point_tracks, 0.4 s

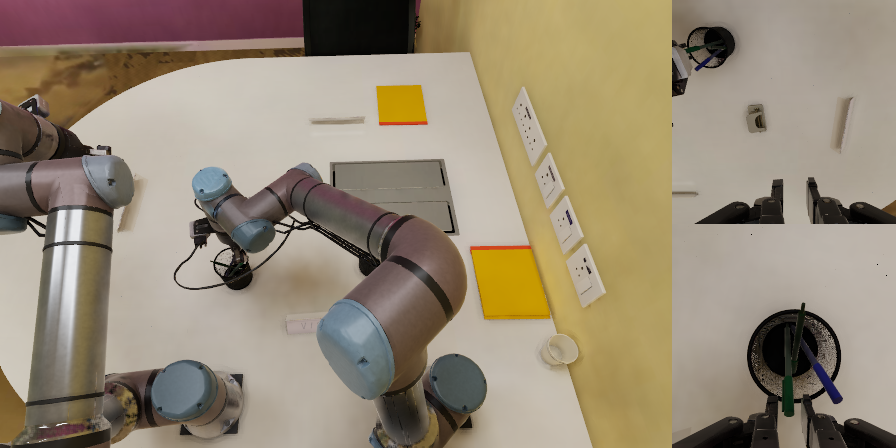R -246 80 1067, 2 53 85, -22 -83 52, 21. L -484 -125 827, 1 5 100, -100 2 1, 21. Camera 1080, -2 -53 -85
0: (232.5, 230.8, 0.965)
1: (243.9, 260.9, 1.057)
2: (242.4, 247.5, 1.078)
10: (59.4, 148.9, 0.708)
11: (90.1, 163.2, 0.828)
12: (110.0, 162.8, 0.827)

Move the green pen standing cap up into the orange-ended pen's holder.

0: (234.5, 235.6, 0.984)
1: (245.6, 264.8, 1.075)
2: (244.1, 251.5, 1.096)
10: (59.4, 148.8, 0.708)
11: (90.1, 163.1, 0.828)
12: (110.2, 162.7, 0.827)
